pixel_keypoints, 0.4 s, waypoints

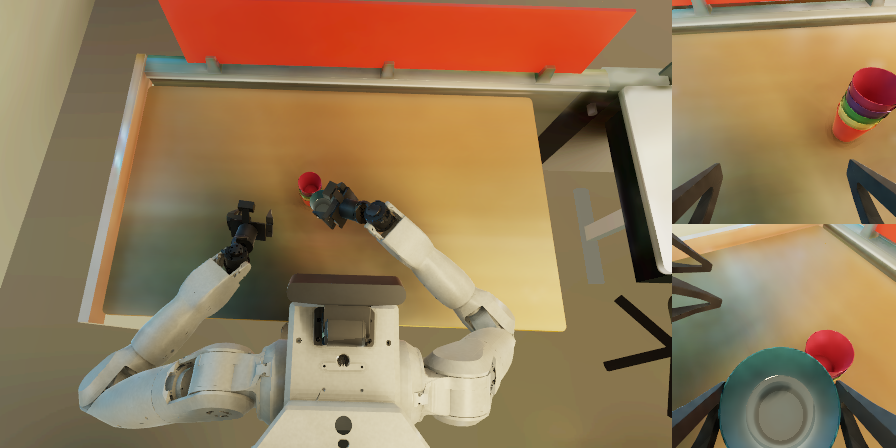R -39 -65 1219, -74 -22 63, 48 -83 28, 79. L -248 -38 1257, 10 -64 76, 99 12 -2, 89. Camera 1423, 1 -30 -95

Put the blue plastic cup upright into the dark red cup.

R502435542466443542481409538 L410520500438485500402479500
